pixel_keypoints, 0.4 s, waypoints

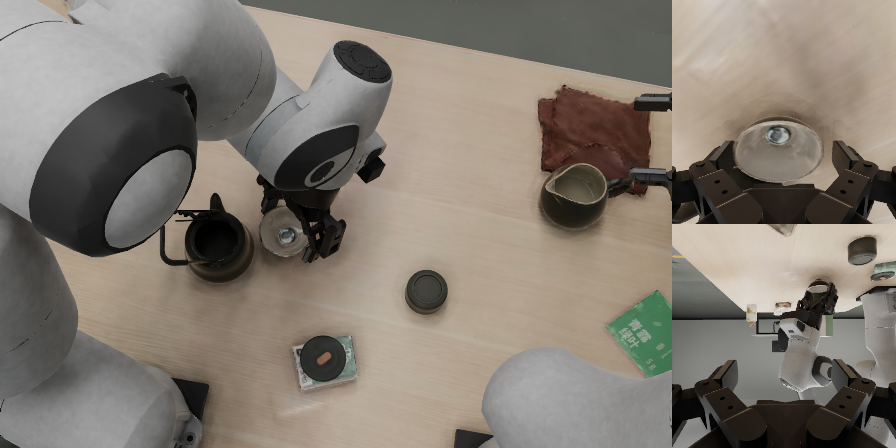R 351 -99 905, -94 -7 32, -18 92 -33, 85. L -65 12 1081, -29 57 77, 64 72 -29, 85. Camera 1050, 0 -34 -94

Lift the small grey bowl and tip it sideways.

R888379500802311501797436499 L473432497473551500426469497
